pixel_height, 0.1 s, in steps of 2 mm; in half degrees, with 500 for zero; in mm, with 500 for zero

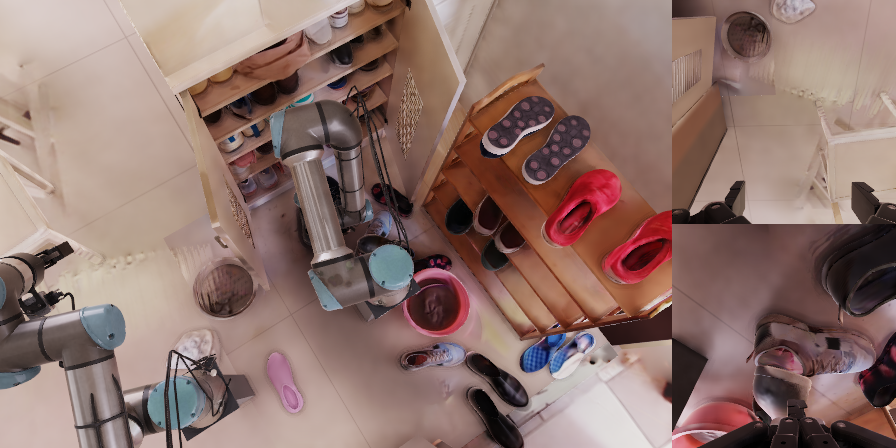R 59 1749 530, 54 83 -12, 22 0 97, 0. L -620 993 233, -24 88 40, -86 0 -51, 87. Camera 1979, 0 95 30, 100 0 0

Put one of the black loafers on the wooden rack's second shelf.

R353231111503501502540
